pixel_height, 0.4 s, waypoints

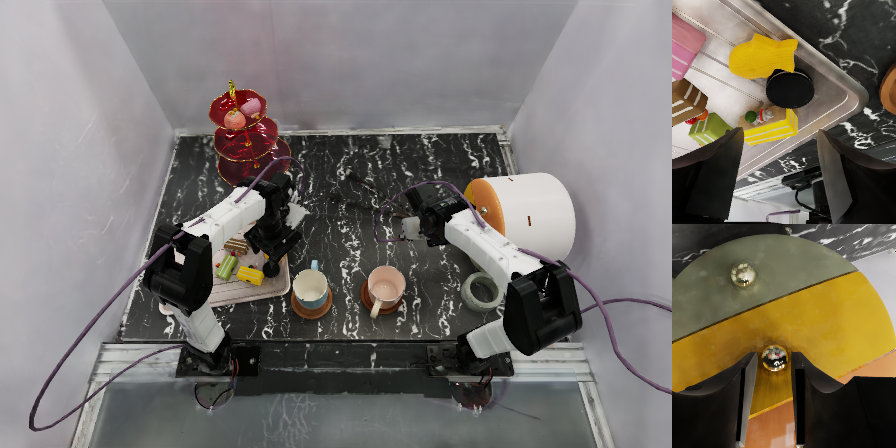R 309 808 464, 46 79 40, -11 -40 91, 27. L -201 882 421, -1 100 -1, 76 0 -65, 59. Camera 953, -2 86 51, 100 2 0

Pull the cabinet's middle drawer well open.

R466226144500500500473 L270260058519503483501
